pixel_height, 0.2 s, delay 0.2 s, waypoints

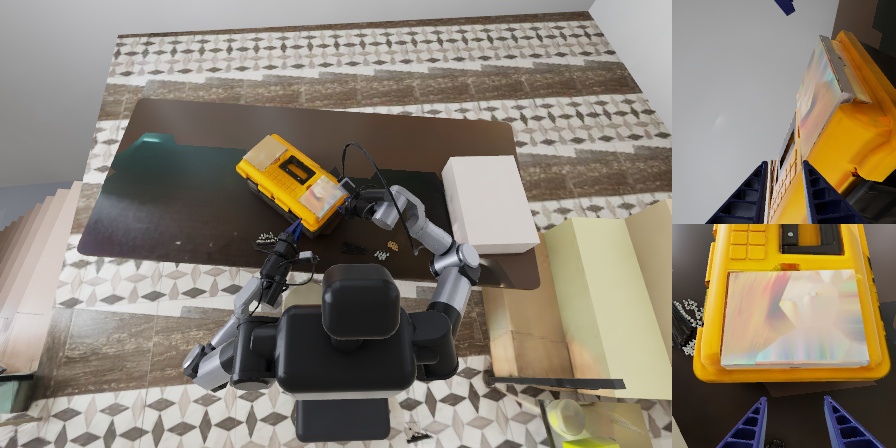R 37 1050 538, -54 72 45, 64 0 77, 40. L -112 1068 463, 43 7 90, 21 96 -18, 26. Camera 1336, 1 92 40, 100 -1 0

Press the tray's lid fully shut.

R345204293500500500499 L301224268499501500501
